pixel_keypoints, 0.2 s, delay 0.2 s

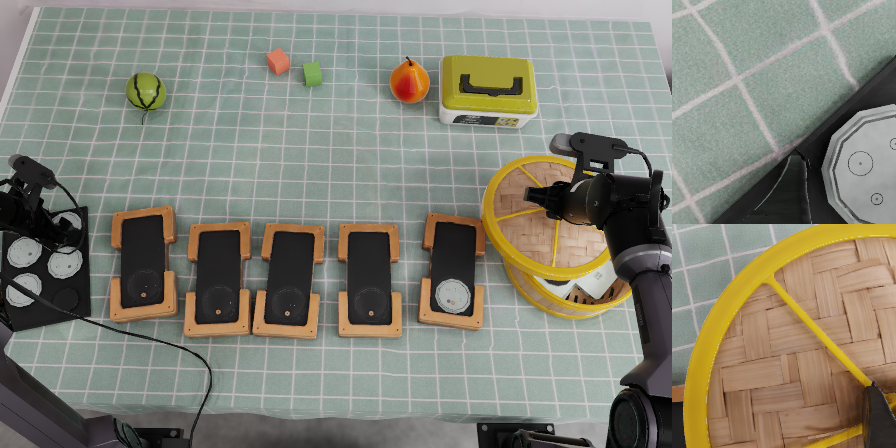R 349 -33 802, 9 -4 99, 98 19 -8, 18. L -497 1 927, 16 16 98, 86 46 -21, 72. Camera 872, 1 -40 -91

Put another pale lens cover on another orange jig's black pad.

R712425515677428511689429514 L176485504245519504209485502
